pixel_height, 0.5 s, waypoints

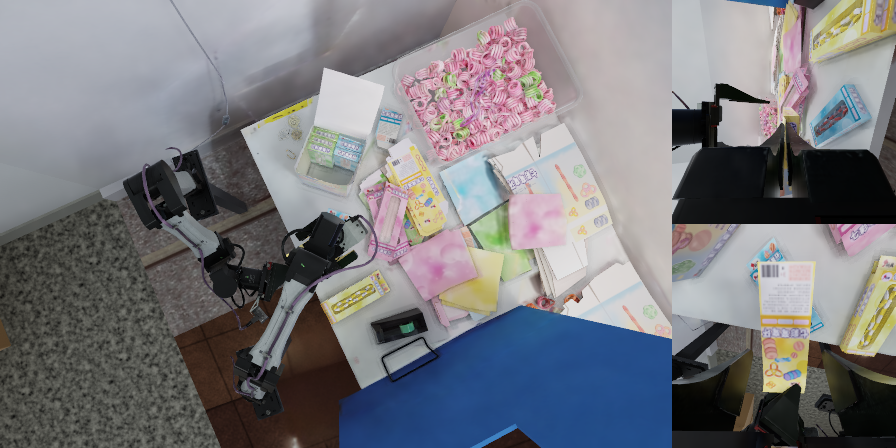R -39 1114 14, 22 95 24, 58 7 -81, 86. L -108 1138 -54, 97 17 -18, -20 97 -12, 2. Camera 1284, 0 100 7, 100 0 0

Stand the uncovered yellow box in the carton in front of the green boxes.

R319246189514476488501 L285262149495496508498
